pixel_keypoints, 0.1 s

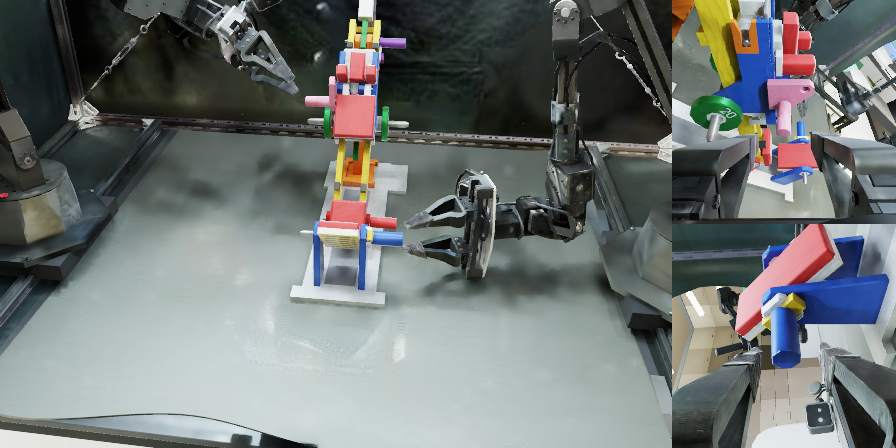R 103 18 878, -99 8 -9, 2 84 55, 31. L -69 -214 969, 80 57 -19, -10 -19 -98, 39. Camera 587, 0 -83 -56

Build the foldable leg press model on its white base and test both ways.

R659507497576494493573543497 L393227500451275498458301502
